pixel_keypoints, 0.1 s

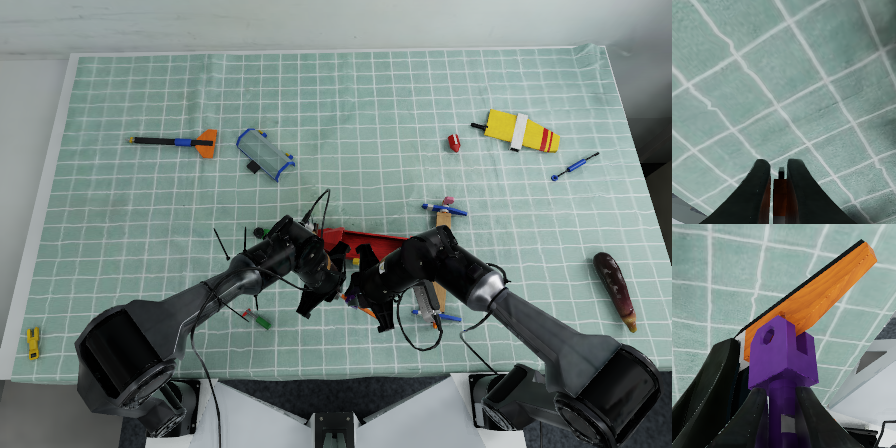R 32 130 791, -44 41 80, 25 91 -33, 12. L -3 126 842, 26 44 86, 52 -82 26, 6. Camera 928, 0 -36 -93

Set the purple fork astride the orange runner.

R555578504516599503520621505 L479567500501593499496607501
